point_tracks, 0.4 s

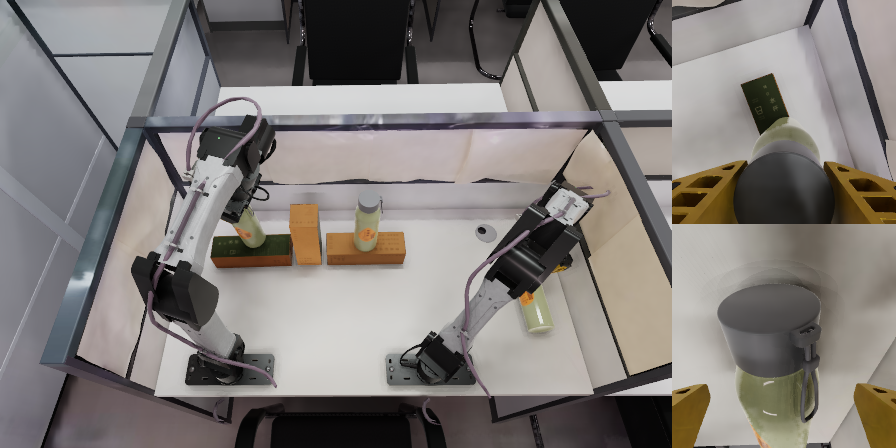R 486 113 1016, 4 70 71, 100 -2 -3, 94. L -225 -46 880, -33 29 90, 32 -86 40, 46. Camera 992, -2 -51 -86
0: (545.1, 236.7, 0.931)
1: (506.4, 269.6, 1.018)
2: (552.3, 268.7, 1.014)
10: (239.4, 181.6, 0.773)
11: (239.1, 190.3, 0.893)
12: (226.4, 215.6, 0.867)

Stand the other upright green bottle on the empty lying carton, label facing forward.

0: (540.2, 244.8, 0.948)
1: (502.2, 277.5, 1.031)
2: (546.9, 276.4, 1.031)
10: (240.0, 182.3, 0.783)
11: (231.8, 199.9, 0.892)
12: (227.7, 207.7, 0.883)
